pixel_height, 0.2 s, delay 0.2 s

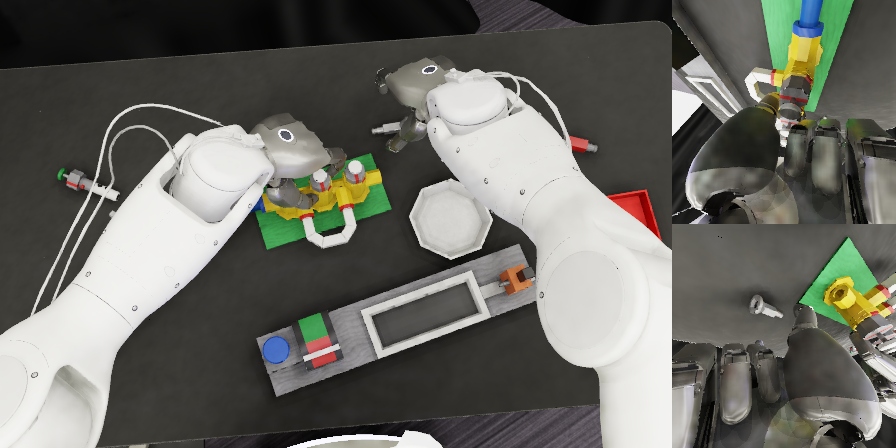R 89 910 399, -14 99 -2, 7 -1 -100, 79, tips -59 -53 202, -58 -145 199, -28 -76 99, -8 -78 92, 10 -84 81. L -24 885 283, 16 98 -8, 51 -1 86, 30, tips -44 81 199, -43 121 200, -19 77 101, 2 79 94, 19 86 84. Camera 956, 0 97 25, 100 0 0

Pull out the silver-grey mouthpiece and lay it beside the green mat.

R395118046500500500503t500499500 L319183085500500500470t500500500i500500500
